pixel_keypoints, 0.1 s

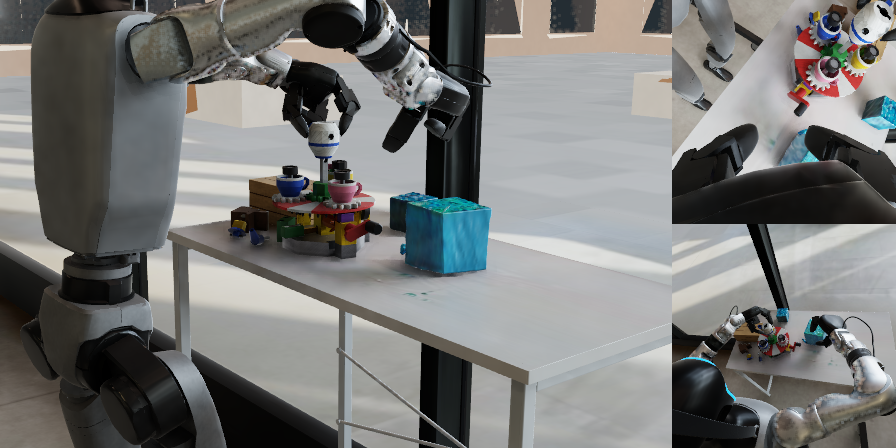R 84 -115 1275, -47 65 60, 36 -48 80, 39, tips -27 54 126, -27 100 119, -53 38 50. L -17 -143 1462, 17 84 -52, 97 -6 23, 47, tips 23 55 123, 27 109 126, 50 39 48. Camera 372, 1 -97 -22

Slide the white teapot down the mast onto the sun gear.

R610272500554387498570358502t500500500i500499500m500500500 L477281501495370498483370505t500500500
